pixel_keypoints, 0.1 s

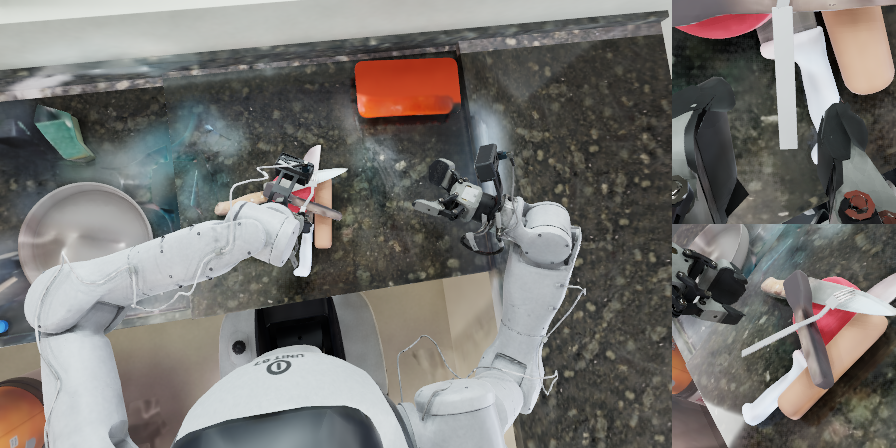R 163 -79 760, -90 -39 17, 40 -62 67, 120. L -89 -18 838, 10 -13 99, 94 35 -5, 32. Camera 972, 9 -6 -99

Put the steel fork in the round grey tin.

R643474500574471500592411500 L452500531472495528452484526
